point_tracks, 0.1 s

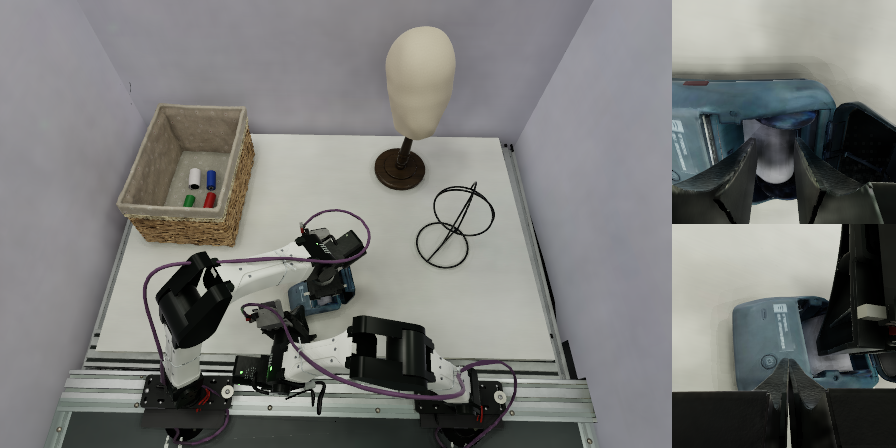R -86 202 966, 5 -74 67, 90 -26 -35, 0. L -28 170 1008, -3 22 98, 98 -19 8, 25. Camera 991, 0 -51 -86
0: (293.9, 356.9, 0.886)
1: (296.2, 309.3, 0.970)
2: (303.4, 307.8, 0.963)
10: (325.1, 289.2, 0.891)
11: (333.7, 290.3, 1.009)
12: (315.8, 294.1, 1.006)

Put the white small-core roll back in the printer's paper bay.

0: (296.4, 359.2, 0.900)
1: (299.0, 315.2, 0.992)
2: (306.1, 313.3, 0.985)
10: (325.3, 289.2, 0.891)
11: (330.7, 291.4, 1.009)
12: (319.1, 293.8, 1.006)
